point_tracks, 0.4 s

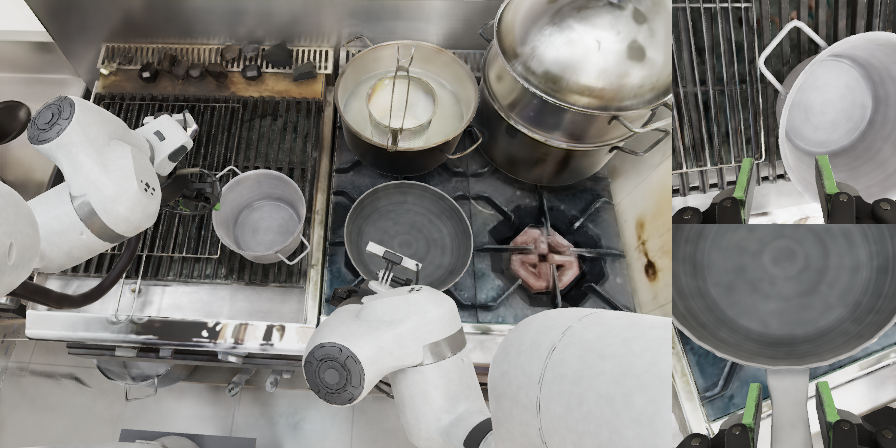R 76 133 818, 23 -7 97, 91 36 -19, 37. L -244 -37 864, 25 25 94, 97 -5 -24, 42. Camera 928, -3 -43 -90
0: (368.7, 318.8, 0.702)
1: (364.7, 294.3, 0.824)
2: (395.2, 307.1, 0.813)
10: (163.8, 182.5, 0.751)
11: (217.9, 202.9, 0.856)
12: (187.1, 205.0, 0.871)

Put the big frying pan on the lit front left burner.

0: (360.4, 319.5, 0.729)
1: (367.9, 299.3, 0.847)
2: (378.4, 303.7, 0.843)
10: (163.7, 182.6, 0.751)
11: (218.0, 203.0, 0.856)
12: (187.0, 205.0, 0.871)
